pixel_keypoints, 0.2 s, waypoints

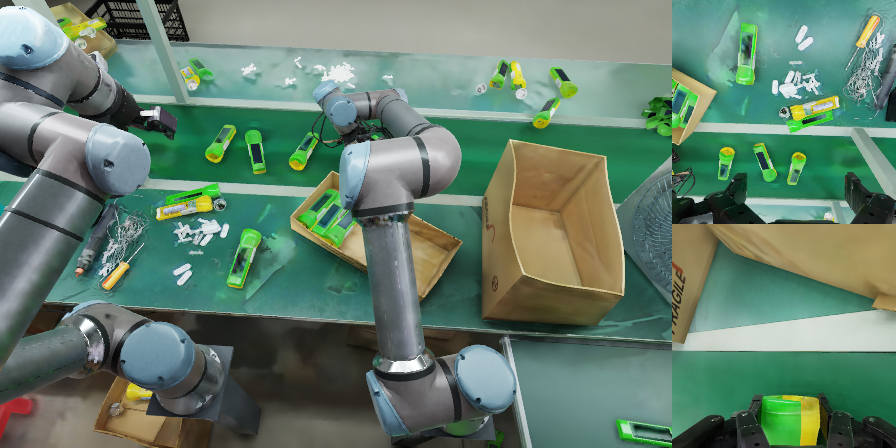R 140 -179 1220, 56 66 49, -82 37 44, 52. L -374 -180 747, 1 13 99, -100 -4 1, 88. Camera 936, 1 -57 -82

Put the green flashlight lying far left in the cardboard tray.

R516382511545415507538423496
